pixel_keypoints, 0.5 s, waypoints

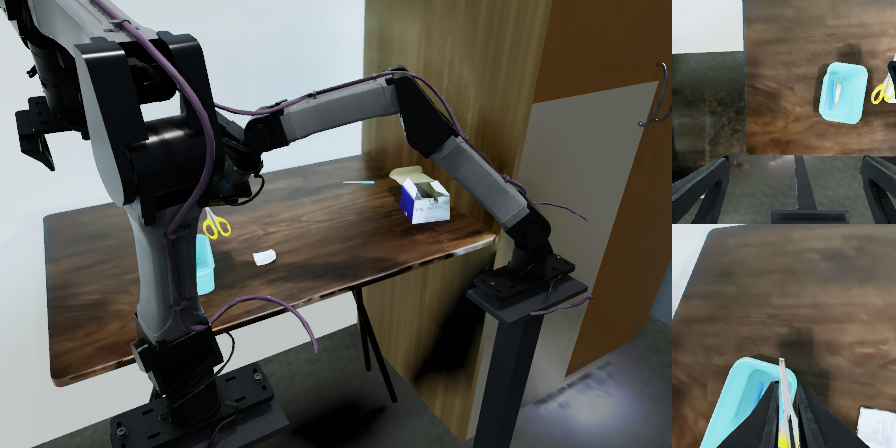R -251 -45 919, -53 34 77, 79 -12 60, 11. L -356 -96 679, -21 60 77, 88 -23 42, 89. Camera 549, 0 -88 -48

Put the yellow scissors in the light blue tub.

R372442466343471473356470470 L236298500296390501209410499
